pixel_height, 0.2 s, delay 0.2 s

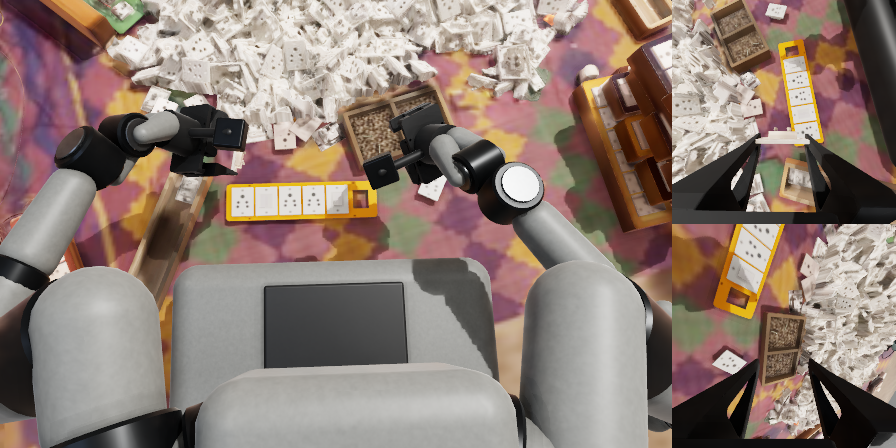R 130 788 302, -32 88 36, -40 -47 79, 59. L -143 802 283, 58 82 -1, -13 8 -99, 53. Camera 939, 3 98 21, 100 -3 0

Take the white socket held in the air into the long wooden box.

R427158129466560491512 L185193106506510565459
